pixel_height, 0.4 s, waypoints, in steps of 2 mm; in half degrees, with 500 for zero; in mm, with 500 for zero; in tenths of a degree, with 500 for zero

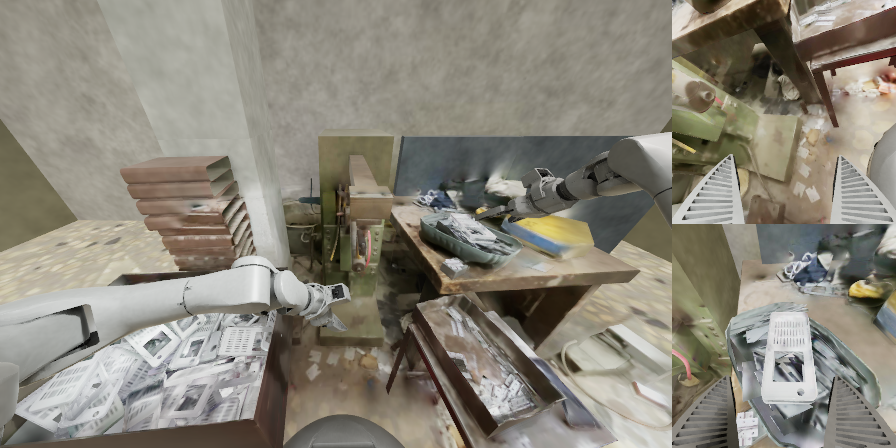R 594 351 637, 0 72 69, 100 5 -5, 114. L 10 572 417, 38 80 47, 21 42 -88, 114. Base. Camera 1405, 0 50 86, 100 0 0

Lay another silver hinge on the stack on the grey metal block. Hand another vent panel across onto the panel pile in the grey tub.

R497218530500501499502 L340309417501500500502 B500500500
